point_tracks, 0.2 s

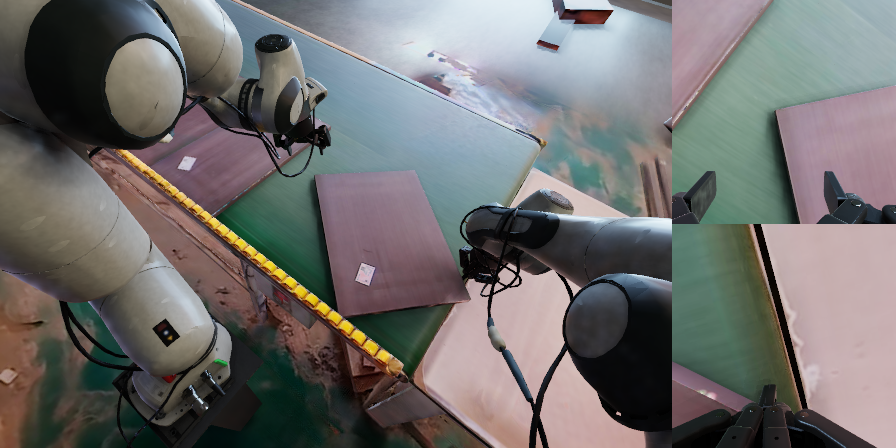R 377 156 898, -22 59 78, 59 71 -38, 1. L -86 -206 891, 9 37 92, 100 1 -10, 89. Camera 788, 10 -58 -81
0: (489.3, 256.1, 0.805)
1: (461.9, 274.3, 0.902)
2: (467.2, 279.7, 0.894)
10: (298.2, 125.8, 0.781)
11: (325.0, 153.0, 0.886)
12: (288.0, 153.6, 0.897)

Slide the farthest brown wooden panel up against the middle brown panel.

0: (478.1, 258.9, 0.788)
1: (449.7, 276.5, 0.884)
2: (454.3, 282.3, 0.876)
10: (281.9, 118.8, 0.740)
11: (312.2, 150.3, 0.842)
12: (274.5, 147.1, 0.859)
